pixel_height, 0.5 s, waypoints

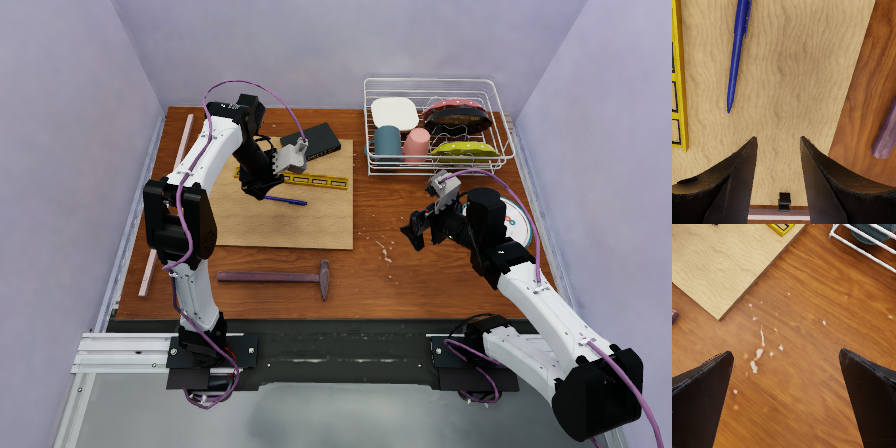R 214 769 454, -57 44 70, 78 0 63, 85. L -158 804 548, 34 94 0, 9 -3 -100, 33. Camera 936, 3 87 49, 100 -3 0

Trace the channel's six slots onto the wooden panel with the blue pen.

done
